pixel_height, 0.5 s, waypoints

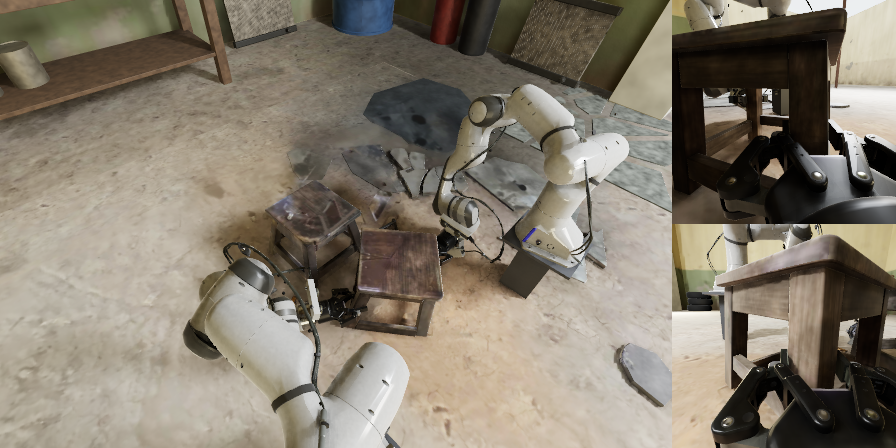R 324 1070 787, -74 -9 -66, -67 0 75, 59. L 91 1070 610, 97 -10 22, 22 -1 -97, 53. Camera 1214, 0 74 67, 100 0 0

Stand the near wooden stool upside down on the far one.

R425252190498500502459 L363294192502500497460
